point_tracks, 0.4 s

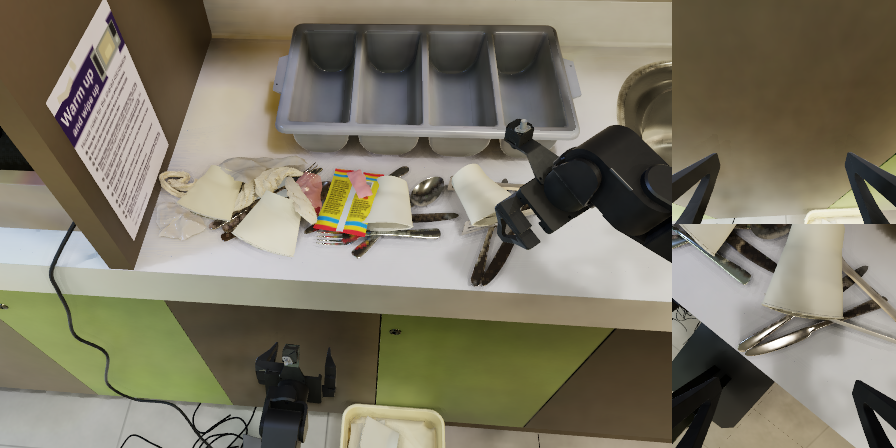R 267 -11 753, -14 34 93, 82 -49 30, 99. L -65 245 1057, 13 -56 82, 99 8 -11, 99. Camera 1650, -4 -56 -83
0: (579.5, 179.9, 0.641)
1: (499.7, 237.7, 0.736)
2: (561.7, 195.3, 0.771)
10: (289.7, 403.1, 0.959)
11: (333.1, 354.7, 1.050)
12: (271.9, 348.3, 1.063)

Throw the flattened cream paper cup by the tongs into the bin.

0: (528.5, 130.1, 0.694)
1: (459.2, 184.3, 0.794)
2: (528.7, 156.6, 0.819)
